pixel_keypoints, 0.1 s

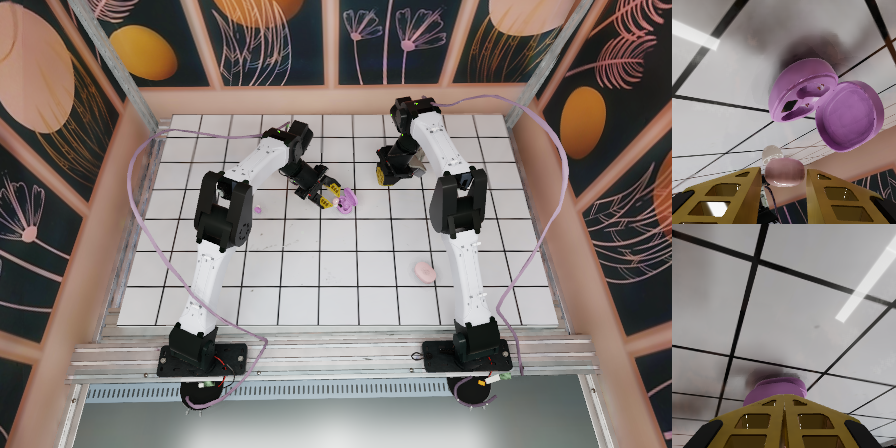R 127 -116 1063, -36 58 74, 36 81 -46, 0. L -9 -68 1051, 68 53 51, 60 -80 4, 20. Camera 953, 0 -48 -88

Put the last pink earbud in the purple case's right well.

R567390500 L468421480504449486497463487
